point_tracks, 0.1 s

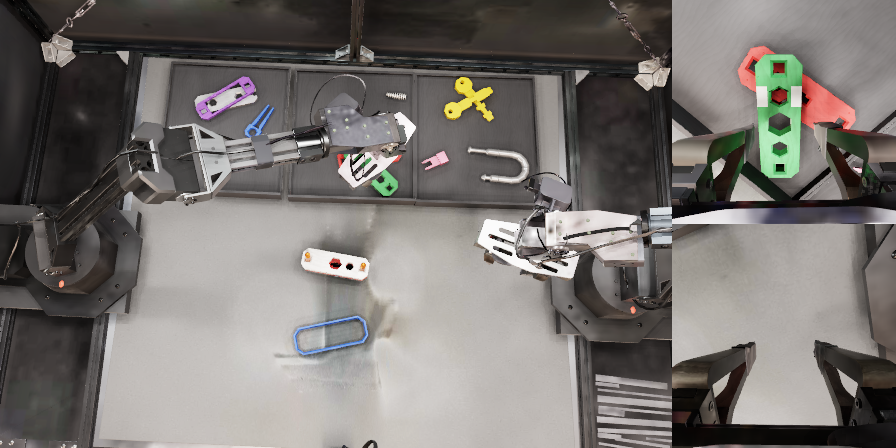R 284 66 971, -1 24 97, 93 35 -8, 49. L 70 -105 1076, -1 12 99, 71 -70 9, 49. Camera 1061, 0 -23 -97
0: (531.1, 249.5, 0.854)
1: (487.4, 256.4, 0.974)
2: (527.1, 271.3, 0.968)
10: (379.4, 150.5, 0.957)
11: (387.1, 153.9, 1.080)
12: (360.7, 179.7, 1.073)

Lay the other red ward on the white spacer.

0: (531.2, 249.4, 0.854)
1: (487.3, 256.3, 0.973)
2: (527.2, 271.3, 0.968)
10: (377.5, 153.6, 0.969)
11: (384.0, 156.9, 1.092)
12: (357.8, 182.6, 1.084)
